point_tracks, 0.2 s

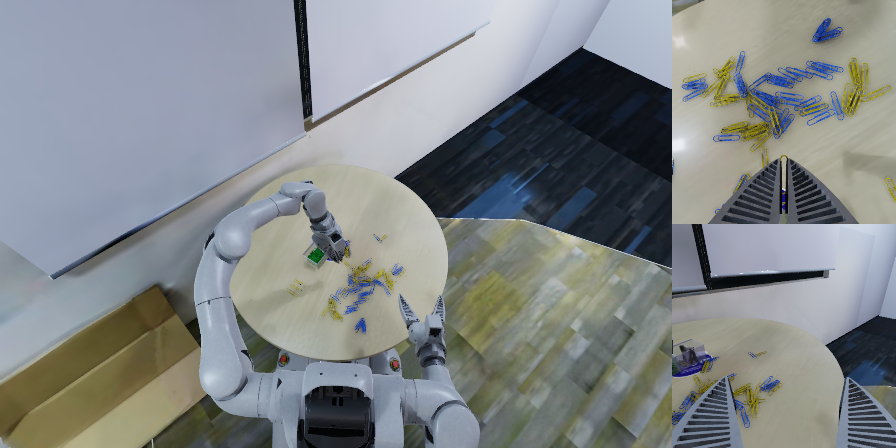R 273 239 1231, 3 -59 81, 100 4 -1, 119. L 8 128 1389, 26 64 72, -80 56 -21, 5. Camera 1317, 0 -56 -83
0: (426.0, 327.6, 1.134)
1: (398.6, 296.8, 1.232)
2: (441.5, 298.5, 1.230)
10: (329.4, 238.9, 1.302)
11: (335.5, 261.0, 1.386)
12: (340.9, 257.1, 1.392)

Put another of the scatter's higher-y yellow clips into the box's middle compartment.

10: (327.9, 231.6, 1.313)
11: (334.7, 252.9, 1.400)
12: (339.7, 248.4, 1.407)
